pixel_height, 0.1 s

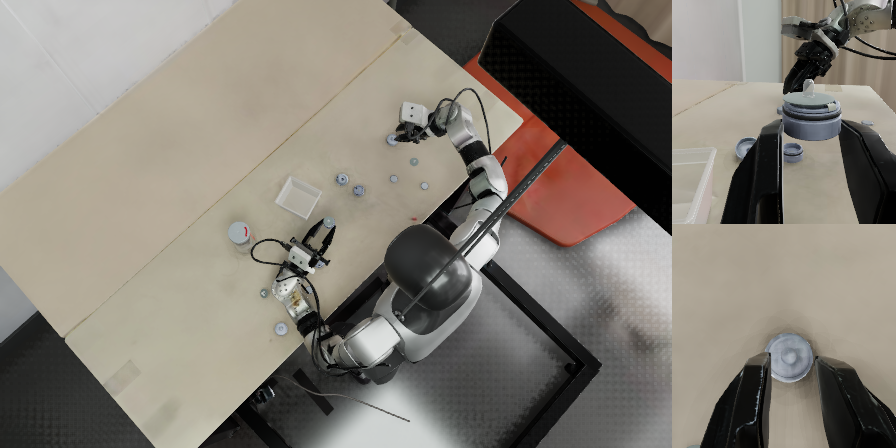R 162 1352 631, -70 71 9, 13 1 99, 21. L -16 1302 375, 56 -21 80, 82 -1 -57, 26. Camera 1392, 0 96 28, 100 0 0

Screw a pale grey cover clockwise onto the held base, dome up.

R395136026500500500501 L328226091500500500474
